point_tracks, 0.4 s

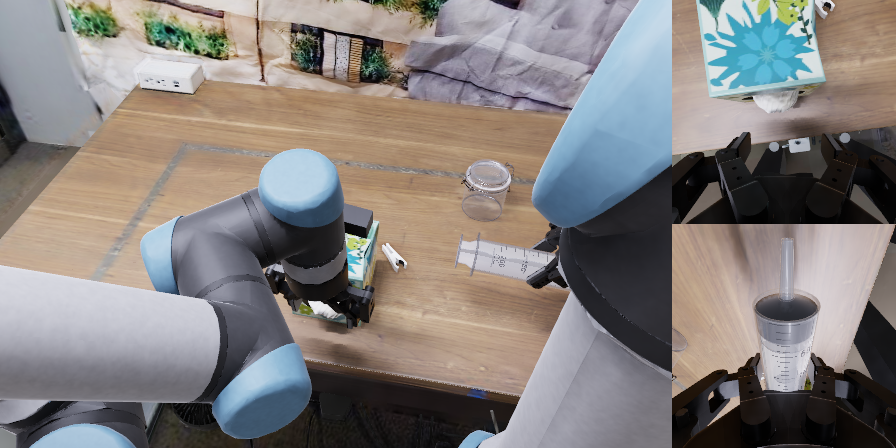R 289 57 775, -47 52 71, -27 68 -68, 46. L -16 119 747, 6 54 84, 94 26 -23, 72. Camera 713, -1 -71 -70
0: (610.1, 219.6, 0.690)
1: (540.4, 248.0, 0.797)
2: (539.5, 281.6, 0.752)
10: (316.6, 269.6, 0.647)
11: (355.9, 321.0, 0.737)
12: (293.0, 301.1, 0.758)

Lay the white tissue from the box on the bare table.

0: (610.1, 219.5, 0.690)
1: (540.0, 257.8, 0.784)
2: (539.7, 270.9, 0.766)
10: (308.7, 278.3, 0.661)
11: (349.6, 322.0, 0.756)
12: (285.8, 310.2, 0.770)
